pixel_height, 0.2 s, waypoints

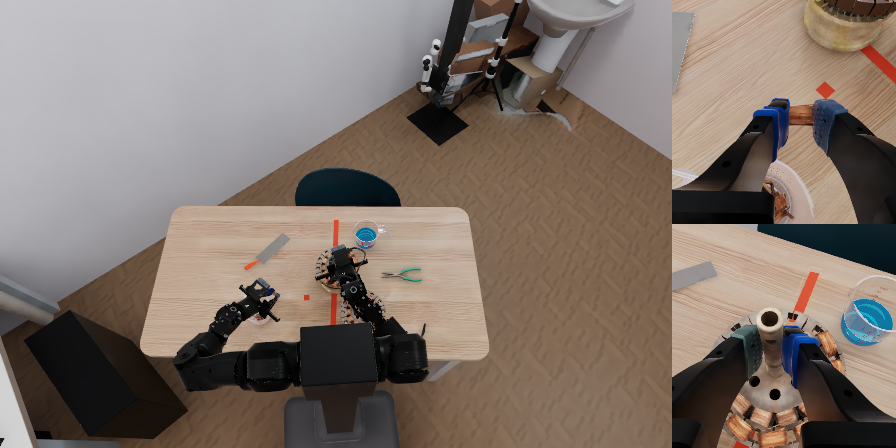R -28 1183 528, -25 54 80, 95 -4 32, 14. L -227 1235 428, 53 59 61, 76 -1 -65, 17. Camera 1370, -2 88 48, 100 2 0

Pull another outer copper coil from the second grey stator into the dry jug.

R334250220513515505486 L264299131497495503483
